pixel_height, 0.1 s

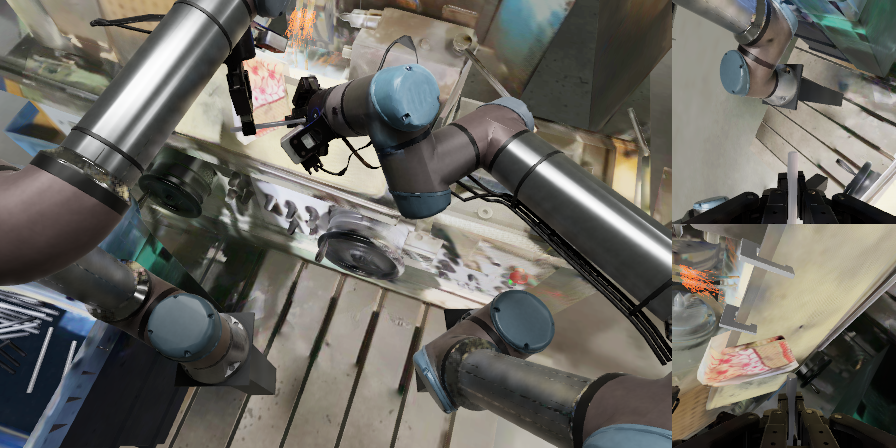R -78 572 500, -54 69 48, 14 64 -76, 9. L -160 580 495, 11 82 -57, -15 58 80, 10. Camera 998, 0 89 46, 100 1 0

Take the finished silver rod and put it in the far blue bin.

R294122426500500500495 L249127417500500500490
